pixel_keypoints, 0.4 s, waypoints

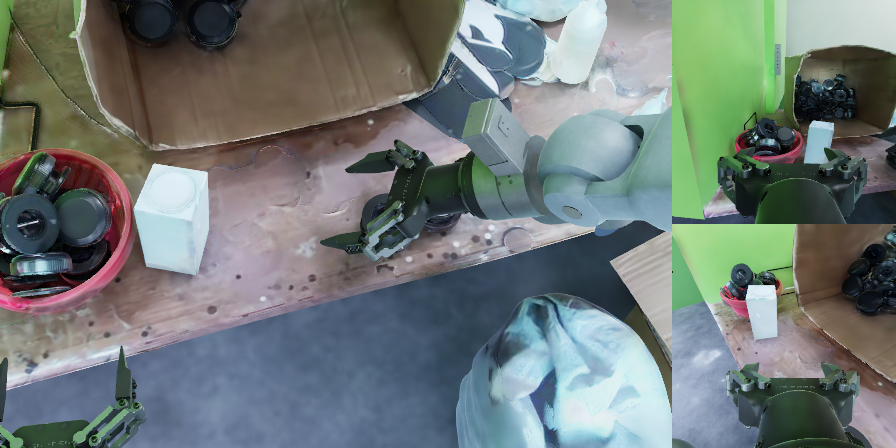R 0 -19 998, -78 11 61, 28 -82 50, 94. L -247 116 839, -10 -75 66, 99 -10 4, 103. Camera 953, 0 -45 -89

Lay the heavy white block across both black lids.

R501507532379570486406432490
